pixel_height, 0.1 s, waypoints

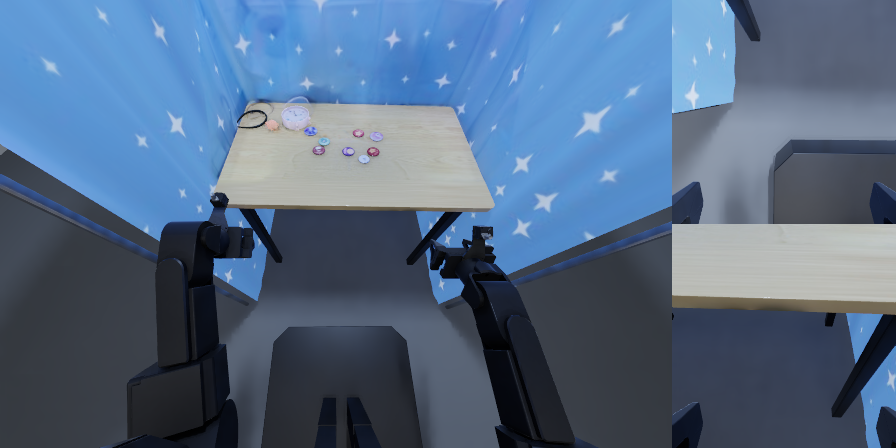R 290 493 228, -1 50 87, 100 1 1, 82. L -249 491 222, 0 94 35, 100 0 1, 80. Base. Camera 612, 1 87 50, 100 -1 0

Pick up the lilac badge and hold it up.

R449244119501500500501 L236245122500499501501 B500500499
